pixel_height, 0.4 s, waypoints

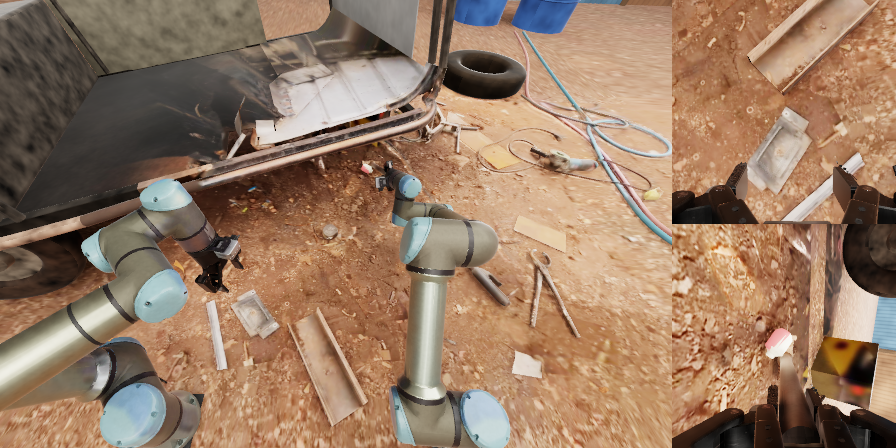R 247 818 991, -13 49 86, -17 -87 47, 26. L -266 680 363, 18 98 -5, -27 0 -96, 71. Camera 972, 2 77 64, 100 -3 0

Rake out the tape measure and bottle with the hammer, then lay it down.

R386192156500500500474 L232278292500500500499
